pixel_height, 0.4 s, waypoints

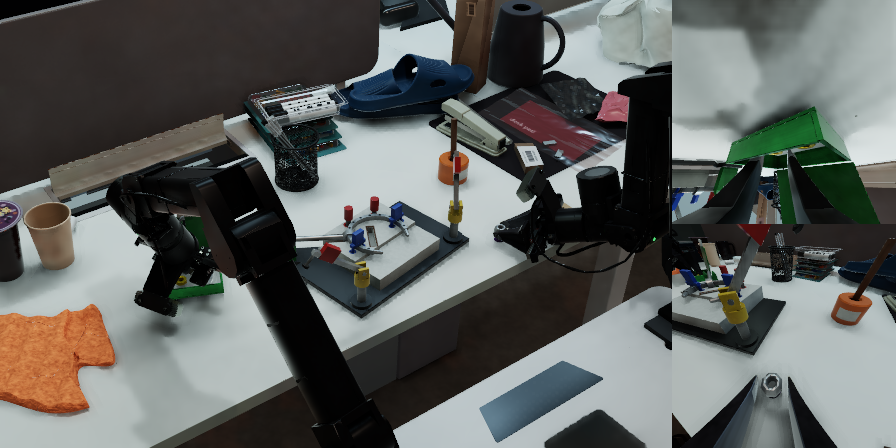R 281 895 1174, -83 37 41, 44 -1 90, 31. L -220 900 1066, 23 89 41, -88 1 47, 26. Camera 918, 0 60 80, 100 0 0

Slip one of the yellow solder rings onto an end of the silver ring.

R504231021500501500499 L202274017500500500499
